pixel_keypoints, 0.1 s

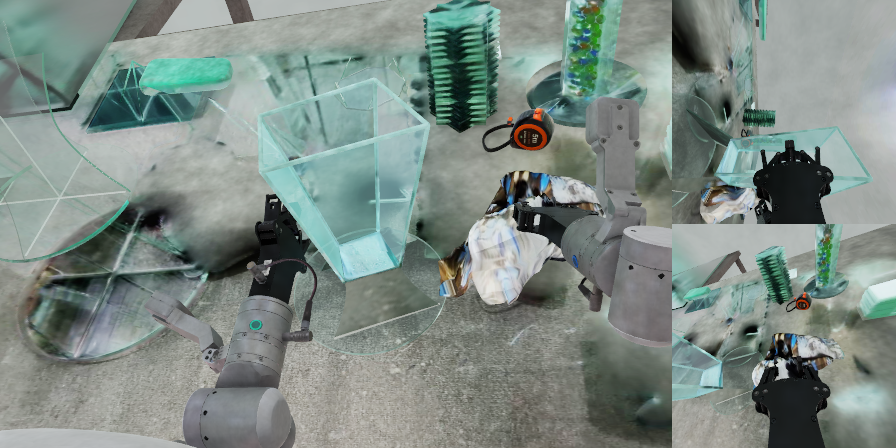R 252 -18 719, -2 -27 96, 100 4 4, 32. L -54 -14 704, 15 -77 62, -34 -62 -70, 0. Camera 704, -20 -68 -71

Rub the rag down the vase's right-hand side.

R767516492698459482713461487 L429613502447479502455494502
